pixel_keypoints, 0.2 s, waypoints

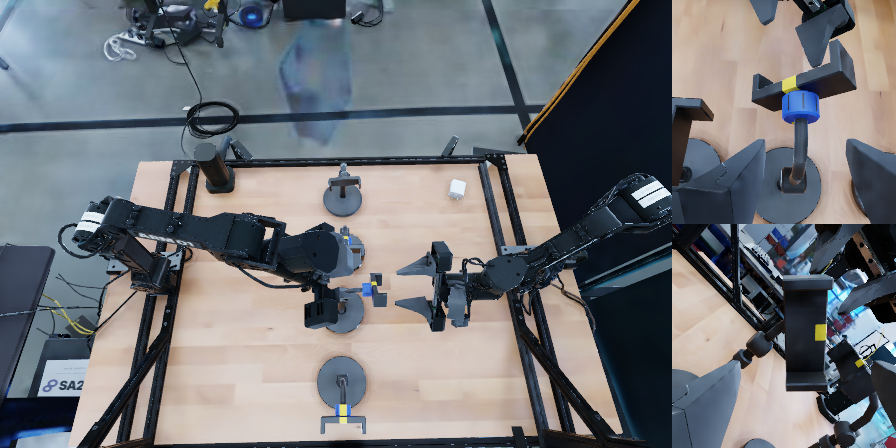R 134 131 737, -100 3 1, -3 -92 -40, 68. L 18 115 696, 66 35 67, 4 87 -50, 43. Camera 923, 0 -42 -91

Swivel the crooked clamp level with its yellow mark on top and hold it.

R624593496564624496567566489 L467560494512612492510562497
